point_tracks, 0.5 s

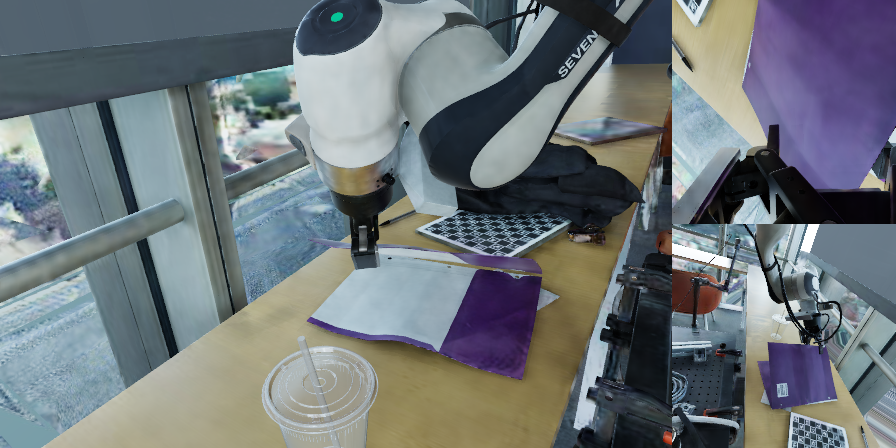R 46 23 642, 13 53 84, -4 85 -53, 61. Camera 405, -8 -91 -41
0: (361.3, 189.9, 0.542)
1: (368.6, 216.2, 0.664)
2: (368.6, 266.7, 0.621)

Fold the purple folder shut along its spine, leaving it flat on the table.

0: (344.9, 245.2, 0.557)
1: (354.5, 251.3, 0.685)
2: (354.3, 315.0, 0.638)
